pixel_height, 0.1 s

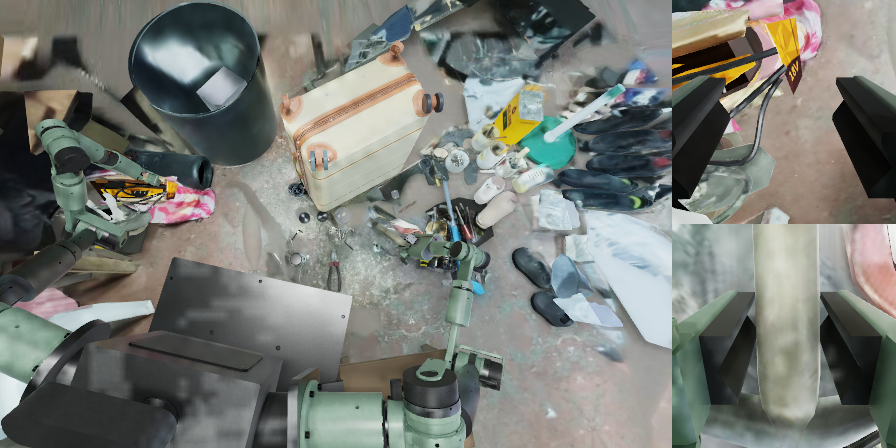R 279 1259 211, -26 94 21, 62 0 78, 29. L -577 969 365, 5 100 5, 95 -3 -31, 49. Camera 1311, 1 97 23, 100 -1 0

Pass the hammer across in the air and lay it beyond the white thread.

R405243103501498500471 L160185339504518495506
